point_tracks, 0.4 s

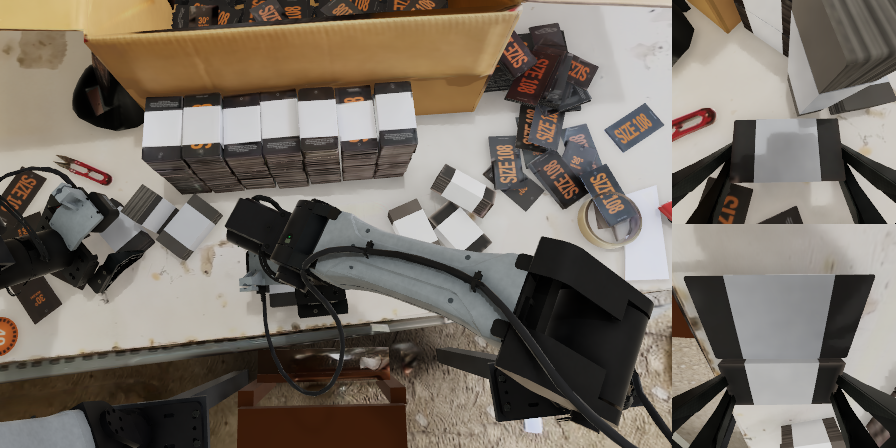R -22 72 686, 1 22 97, -10 -97 22, 89. L -342 13 701, 44 -23 87, 69 71 -16, 97. Camera 707, 0 -22 -97
0: (316.8, 260.1, 0.569)
1: (324.7, 307.9, 0.674)
2: (317.9, 236.5, 0.698)
10: (36.7, 254.9, 0.597)
11: (138.5, 259.7, 0.692)
12: (92.2, 206.0, 0.711)

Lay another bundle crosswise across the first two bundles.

0: (316.7, 260.0, 0.569)
1: (324.2, 303.2, 0.676)
2: (318.4, 240.8, 0.697)
10: (36.9, 255.6, 0.597)
11: (139.0, 260.8, 0.692)
12: (92.6, 206.8, 0.711)
